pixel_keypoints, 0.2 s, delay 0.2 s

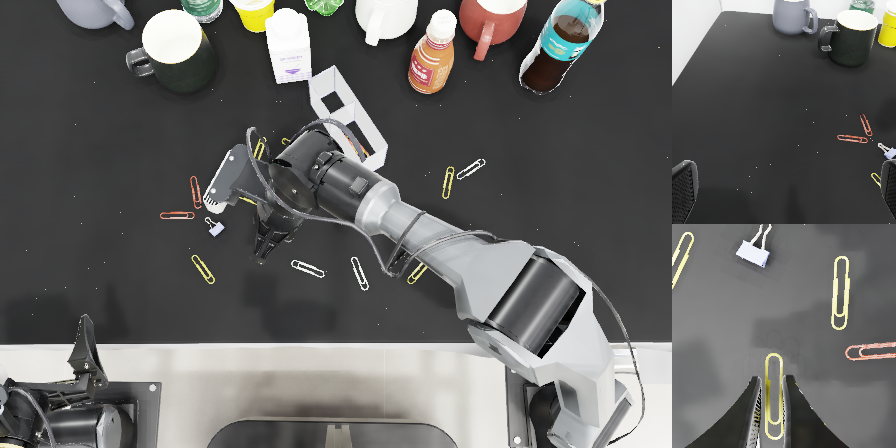R -87 -1 855, -27 28 92, 37 -85 36, 9. L -321 120 682, -9 -71 70, 99 -13 0, 99. Camera 893, 0 -24 -97

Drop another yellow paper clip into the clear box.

R491399473461454479471433477 L172826500
